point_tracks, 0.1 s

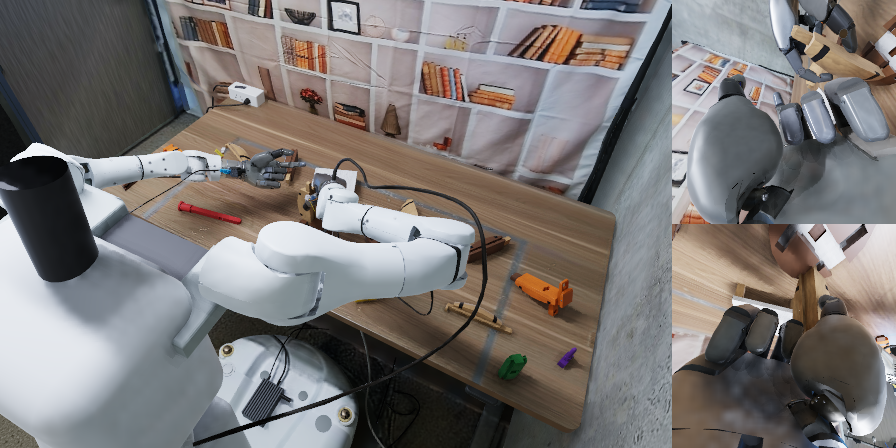R -70 -60 1252, -25 56 79, -42 68 -61, 33, tips -61 -143 232, -61 -190 232, -28 -136 138, -7 -141 132, 7 -152 120. L -113 -178 1232, 83 -2 -56, 51 44 74, 47, tips -69 139 222, -69 197 222, -32 148 126, -15 158 120, 5 162 111. Camera 965, 0 -68 -73
0: (320.9, 176.3, 1.157)
1: (315.7, 197.3, 1.268)
2: (307.3, 209.3, 1.236)
3: (-0.061, -0.143, 0.232)
4: (-0.061, -0.190, 0.232)
5: (-0.028, -0.136, 0.138)
6: (-0.007, -0.141, 0.132)
7: (0.007, -0.152, 0.120)
10: (264.7, 164.8, 1.299)
11: (302.8, 167.1, 1.257)
12: (289.0, 154.2, 1.207)
13: (-0.069, 0.139, 0.222)
14: (-0.069, 0.197, 0.222)
15: (-0.032, 0.148, 0.126)
16: (-0.015, 0.158, 0.120)
17: (0.005, 0.162, 0.111)

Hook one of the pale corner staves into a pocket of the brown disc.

0: (320.9, 176.5, 1.158)
1: (316.5, 196.1, 1.273)
2: (306.3, 211.0, 1.233)
3: (-0.061, -0.142, 0.232)
10: (264.7, 164.8, 1.299)
11: (303.0, 167.5, 1.258)
12: (288.7, 153.9, 1.206)
14: (-0.069, 0.196, 0.222)
